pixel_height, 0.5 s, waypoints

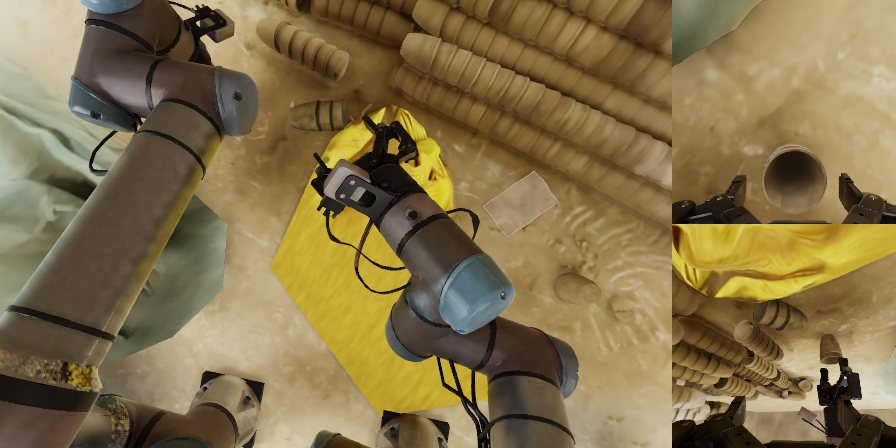R -37 513 149, -50 50 71, -82 0 -57, 87. L -292 656 288, 0 100 -1, -29 1 96, 87. Camera 744, -9 100 4, 100 9 0

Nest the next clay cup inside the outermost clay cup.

R341139231500500500501 L211084132500500500501
